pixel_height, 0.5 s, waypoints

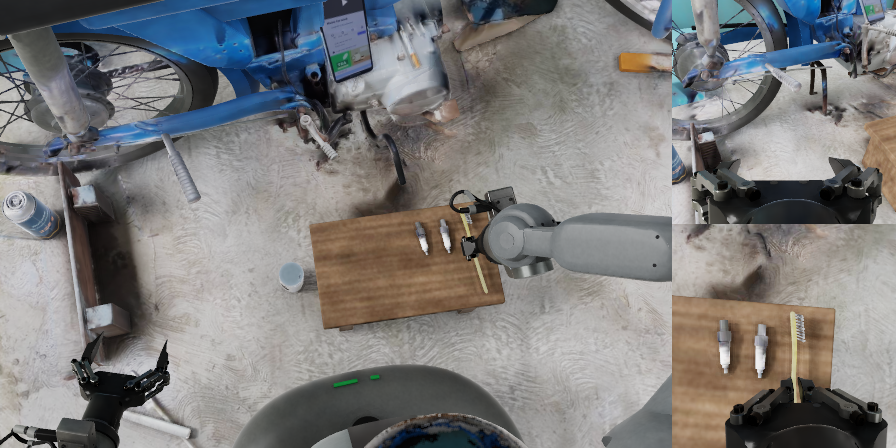R 253 1280 326, -6 98 21, 97 1 24, 6. L -308 1102 135, 8 59 81, 99 3 -12, 97. Camera 1483, 0 96 28, 100 0 0

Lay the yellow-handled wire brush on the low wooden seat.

R473248190500500500494
